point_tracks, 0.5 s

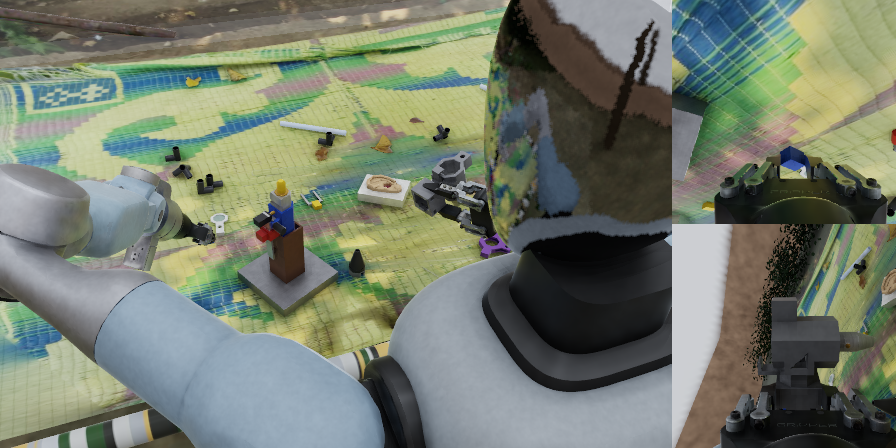R 157 -47 1047, -78 -30 56, 27 65 71, 43. L -253 27 1243, 20 18 96, -94 -25 24, 26. Camera 883, 0 -75 -66
0: (497.7, 216.5, 0.980)
1: (428.0, 182.3, 1.024)
2: (434.1, 208.2, 1.069)
10: (180.1, 227.0, 1.127)
11: (196.7, 234.6, 1.248)
12: (217.4, 240.6, 1.237)

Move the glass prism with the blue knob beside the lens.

0: (497.7, 216.5, 0.980)
1: (430.1, 191.4, 1.040)
2: (432.1, 199.6, 1.054)
10: (169.6, 241.0, 1.119)
11: (193.8, 248.4, 1.237)
12: (202.9, 251.1, 1.232)
